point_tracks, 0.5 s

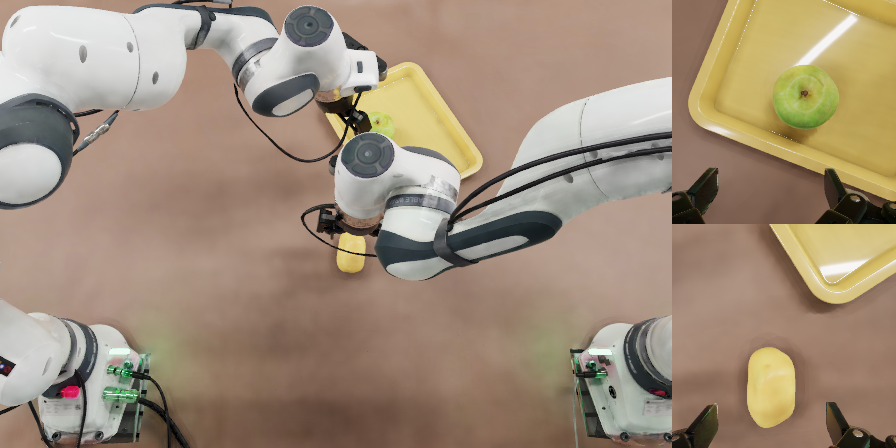R 41 27 978, 0 34 94, 100 7 -3, 84. L 16 -215 1046, 15 22 96, 75 61 -26, 84. Camera 1029, -2 -35 -94
0: (359.6, 215.8, 0.865)
1: (330.6, 235.7, 0.979)
2: (383.1, 239.4, 0.976)
10: (334.5, 96.2, 0.930)
11: (362.2, 136.5, 1.032)
12: (325.3, 109.1, 1.059)

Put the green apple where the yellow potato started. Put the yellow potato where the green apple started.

0: (354.1, 218.6, 0.871)
1: (327.7, 238.0, 0.987)
2: (379.8, 242.5, 0.981)
10: (359.5, 91.7, 0.953)
11: (383.2, 133.7, 1.053)
12: (349.5, 104.0, 1.083)
